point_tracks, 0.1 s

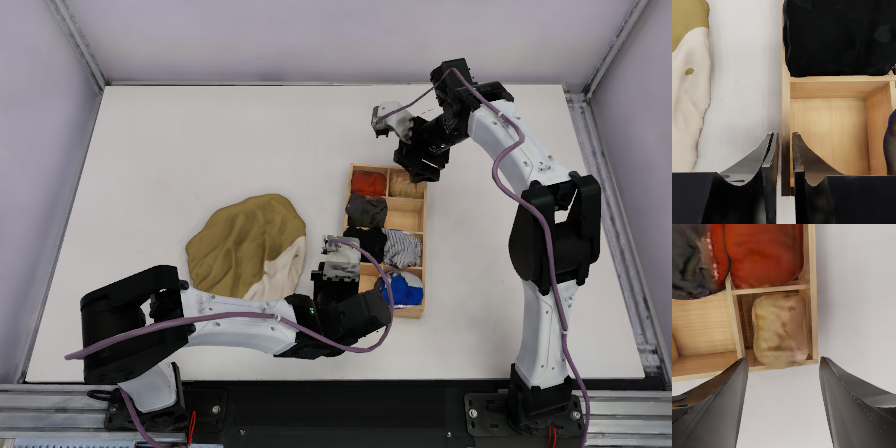R 152 -113 1024, -50 25 83, 16 -91 37, 49. L 5 103 962, 9 -54 84, 99 8 -5, 6. Camera 947, 0 -50 -87
0: (457.2, 141.7, 0.925)
1: (412.8, 181.2, 1.011)
2: (416.5, 150.0, 1.037)
10: (332.5, 327.4, 0.861)
11: (346.1, 281.5, 0.961)
12: (331.8, 280.2, 0.962)

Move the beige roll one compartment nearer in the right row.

0: (452.8, 144.7, 0.942)
1: (409.2, 185.8, 1.023)
2: (411.3, 155.5, 1.052)
10: (332.5, 327.3, 0.862)
11: (344.4, 281.2, 0.961)
12: (333.5, 280.2, 0.962)
